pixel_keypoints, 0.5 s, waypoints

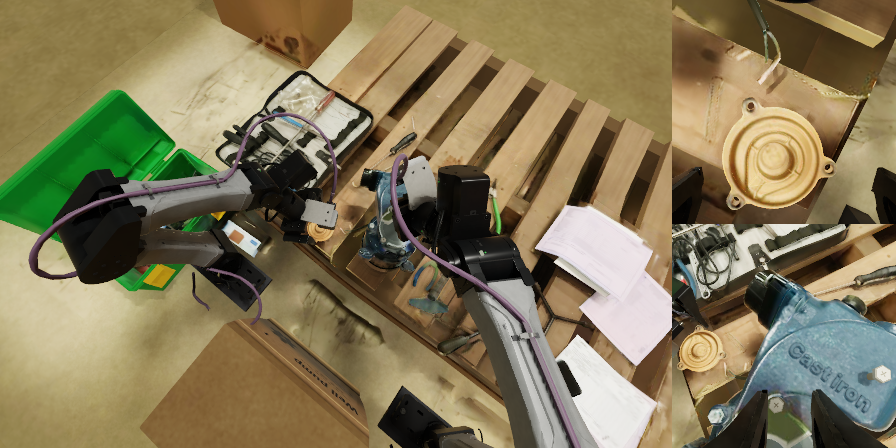R 129 -45 580, -27 -37 89, 92 -38 13, 22. L -52 2 748, 45 39 80, -23 92 -32, 89. Camera 768, 0 -32 -95

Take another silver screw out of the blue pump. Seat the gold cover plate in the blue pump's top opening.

R595506530550480522571466524 L453485488488528500477466498
